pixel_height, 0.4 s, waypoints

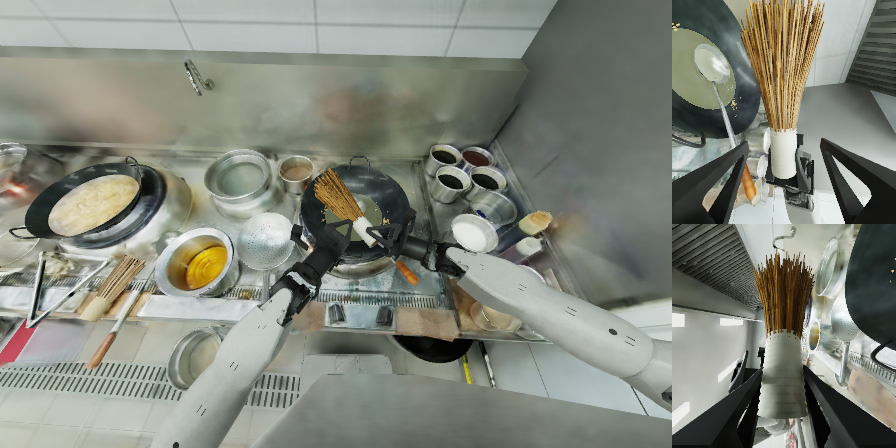R 93 500 288, -93 0 36, 4 99 12, 44. L 24 484 281, 56 18 81, 23 -97 5, 85. Base. Camera 846, 0 84 54, 100 0 0

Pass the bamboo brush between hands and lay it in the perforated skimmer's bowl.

R370234346500500500456 L356219351500491499496 B500500500
